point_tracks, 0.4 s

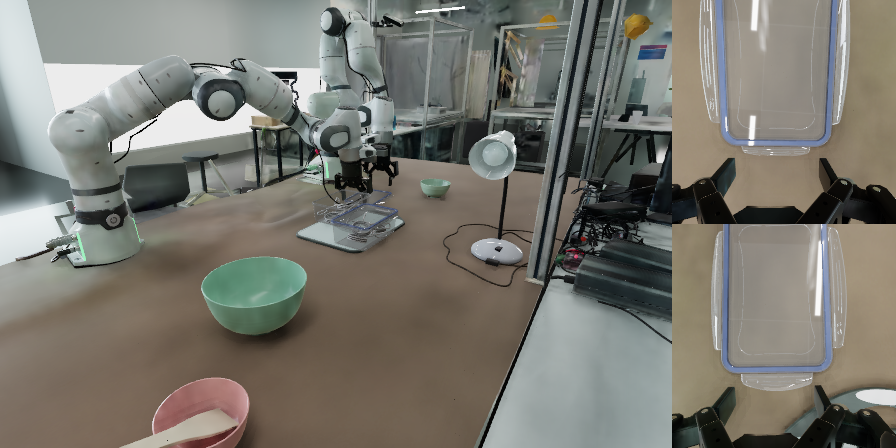R 70 -86 1473, 10 85 51, 86 18 -47, 84. L 188 -169 1657, -1 94 34, -87 -18 46, 87. Camera 465, -1 -93 -36
0: (352.0, 172.1, 1.411)
1: (342.5, 199.2, 1.498)
2: (367.0, 203.4, 1.448)
10: (381.5, 156.2, 1.617)
11: (368.7, 182.8, 1.682)
12: (391.8, 186.0, 1.632)

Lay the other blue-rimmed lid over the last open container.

0: (353.0, 172.9, 1.415)
1: (343.8, 199.8, 1.502)
2: (368.1, 204.0, 1.453)
10: (381.8, 159.9, 1.620)
11: (369.1, 186.1, 1.687)
12: (392.2, 189.6, 1.636)
